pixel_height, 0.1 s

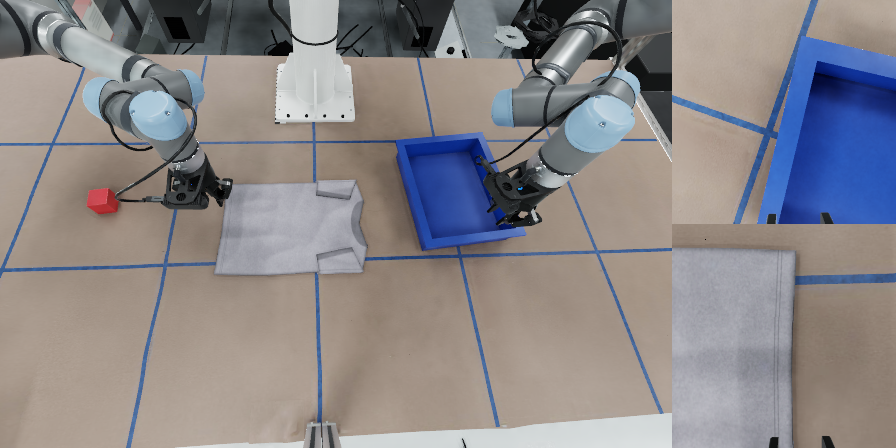R -283 718 383, -1 100 0, -100 -1 -3, 34. L 420 646 325, 2 100 -2, -37 3 93, 34. Camera 803, 4 91 41, 100 -5 0

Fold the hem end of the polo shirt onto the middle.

R219202076500500500501 L506214162503498502501
